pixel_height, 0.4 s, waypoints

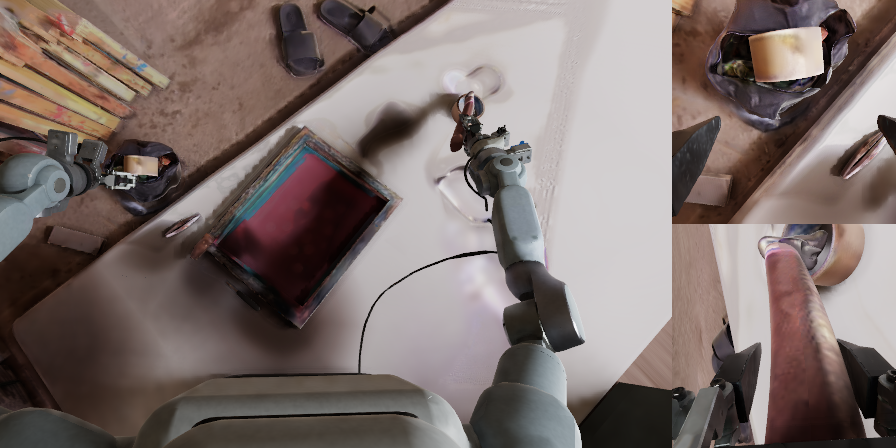R 433 1048 560, -4 63 77, 27 75 -60, 50. L -442 986 357, 4 93 38, 99 0 -13, 95. Camera 1181, 8 97 25, 100 -8 0

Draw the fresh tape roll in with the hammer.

R459145132499492500460 L118176195500500500501
